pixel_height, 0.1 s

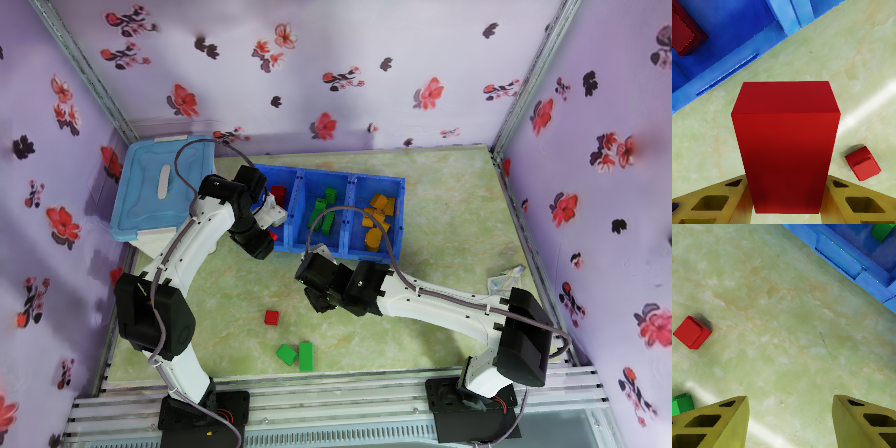R -38 792 323, -29 86 42, 83 1 56, 41. L -204 798 431, 5 100 8, 77 2 -64, 31. Camera 953, -1 85 53, 100 2 0

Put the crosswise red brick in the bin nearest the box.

R304326115498479499503 L265226121498453480469
